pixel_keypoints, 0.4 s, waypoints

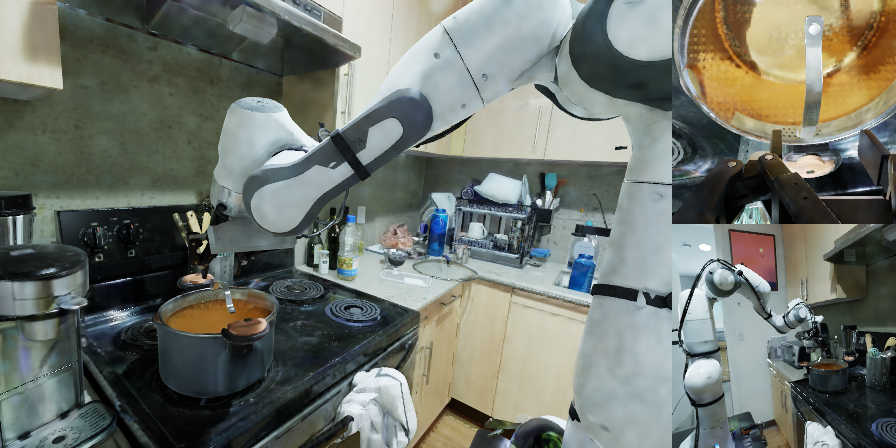R -226 92 658, -35 77 54, -82 2 -57, 58. Camera 426, 6 -98 -17

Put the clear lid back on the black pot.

R415445370430528398371535364
